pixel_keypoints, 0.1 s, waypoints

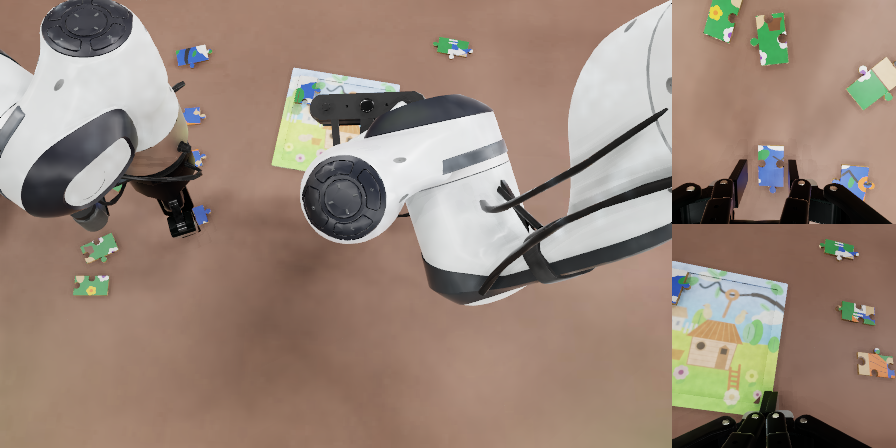R 62 -64 920, 15 -12 98, 99 -2 -15, 0. L -186 -14 890, 2 40 91, -35 -86 38, 39. Camera 866, 1 -33 -94

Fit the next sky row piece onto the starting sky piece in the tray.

R539435500541425500556425500 L329417511344453511358518509
